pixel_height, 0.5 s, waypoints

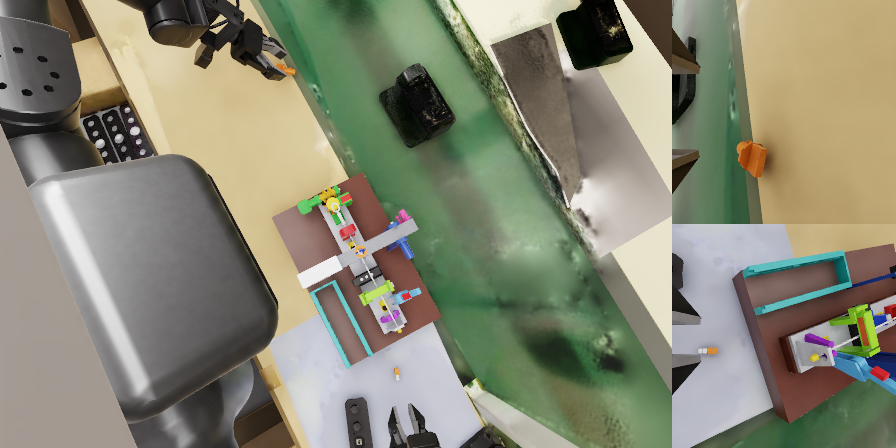R 130 824 -226, -8 81 58, 99 0 15, 24. L -134 890 552, 69 72 -12, -1 17 99, 57. Camera 973, 0 98 18, 100 0 0

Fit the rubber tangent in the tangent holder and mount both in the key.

R404416149500500500501 L266057061519516485500
